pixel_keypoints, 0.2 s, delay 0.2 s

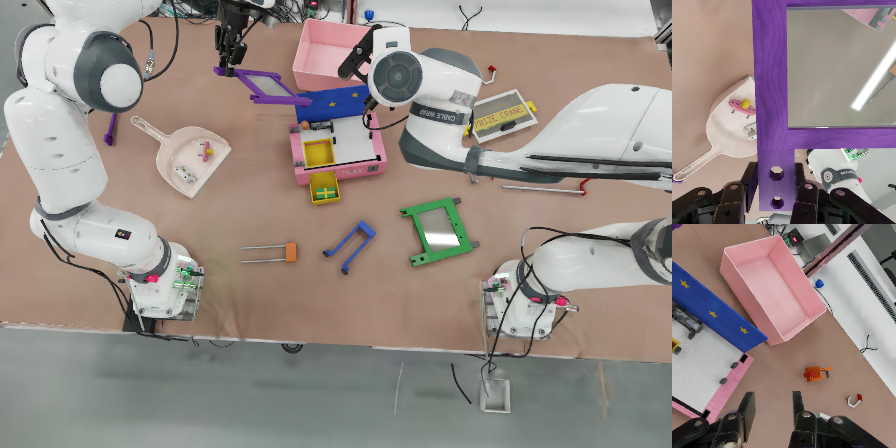R 122 -333 844, 9 -34 94, 64 -70 -32, 32. L -295 -415 961, -32 75 58, 60 63 -49, 30. Camera 1090, 1 -32 -95

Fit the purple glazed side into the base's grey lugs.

R526302514519308507530283507 L398198500392272508389267492
